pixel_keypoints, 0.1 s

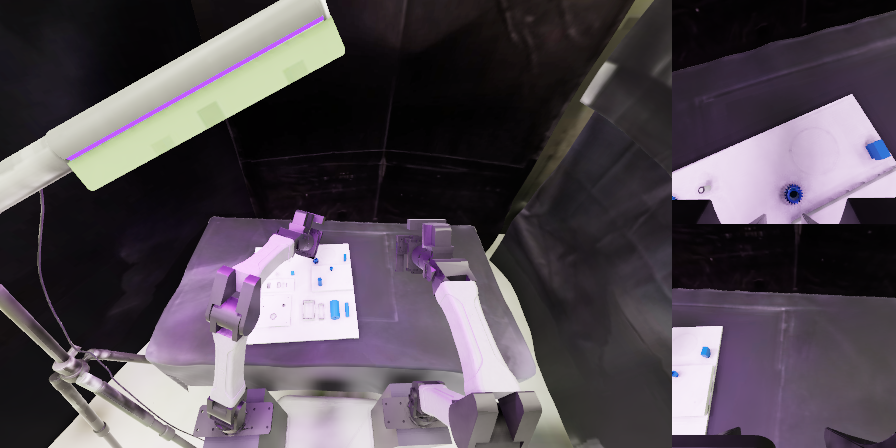R 224 117 786, -2 -11 99, 100 0 2, 74. L -96 112 985, 21 10 97, 94 26 -23, 29. Camera 882, 1 -68 -74

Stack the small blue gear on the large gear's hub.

R589577500559559500590559500 L466547507482549507472544505
